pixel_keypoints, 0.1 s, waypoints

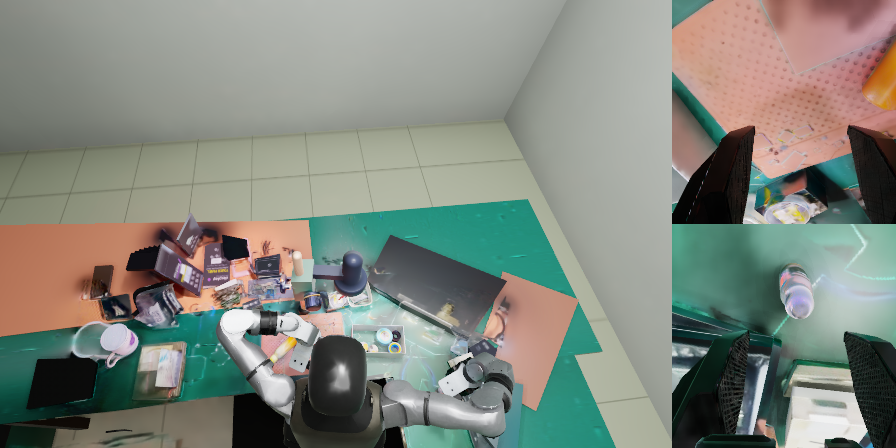R 339 463 1030, -20 60 77, -44 -76 48, 44. L -71 360 1073, 5 45 89, -92 -33 22, 45. Camera 1199, 2 -53 -85

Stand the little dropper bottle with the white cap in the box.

R637722499622754501611725497 L443677495443673501461696492
